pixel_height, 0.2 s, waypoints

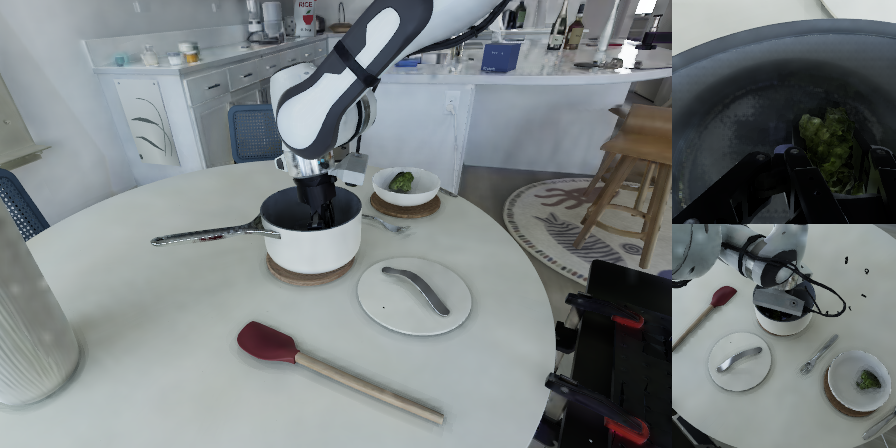R -22 413 588, 16 98 -13, -13 -11 -99, 34. Camera 445, -1 51 86, 100 2 0

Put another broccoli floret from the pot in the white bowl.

R328238059500500500467
